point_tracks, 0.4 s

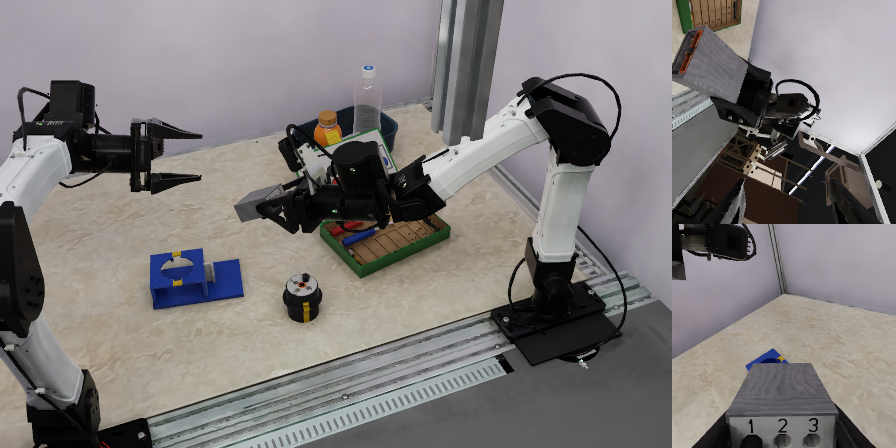R -105 -37 1131, -90 -4 43, 40 -44 80, 58. L -214 -100 1030, 97 1 26, 8 -96 -26, 57. Camera 909, -1 -77 -64
0: (337.9, 203.1, 1.079)
1: (260.5, 211.5, 1.100)
2: (283.3, 191.8, 1.162)
10: (109.1, 154.6, 0.999)
11: (193.9, 131.7, 1.020)
12: (192.7, 182.1, 1.040)

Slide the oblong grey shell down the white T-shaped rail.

0: (365.3, 193.6, 1.042)
1: (288.6, 173.5, 1.052)
2: (297.4, 168.4, 1.085)
10: (119.9, 154.4, 1.003)
11: (204.1, 132.0, 1.024)
12: (202.7, 182.0, 1.044)
